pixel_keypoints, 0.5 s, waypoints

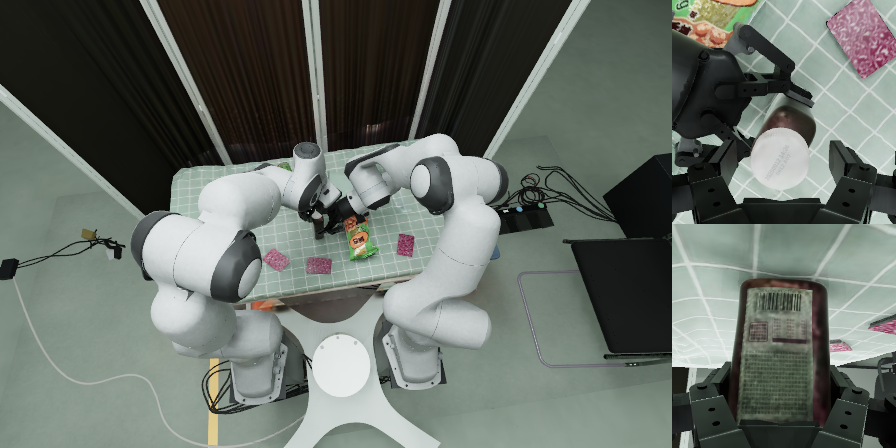R -68 1 1263, -83 47 30, 31 84 -45, 58. L -66 -41 1179, 2 46 89, -67 67 -33, 64. Camera 1188, -2 -46 -89

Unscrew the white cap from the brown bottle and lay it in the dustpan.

R509477500481495493484507507 L478453499477488505485476494
